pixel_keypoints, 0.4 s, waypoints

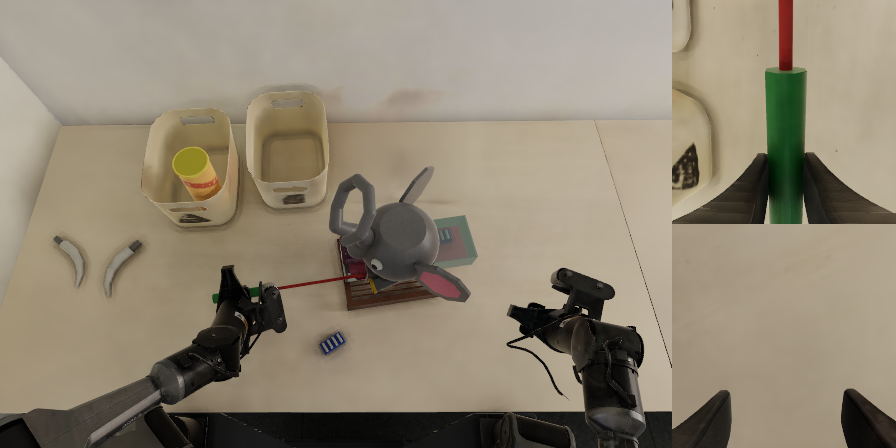R 362 175 745, 15 12 98, 92 36 -18, 57. L -179 137 827, -7 -22 97, 14 96 23, 18. Camera 915, -1 -42 -91

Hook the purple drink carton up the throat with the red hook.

R735665500687639499730664501 L320634483345632482343614495
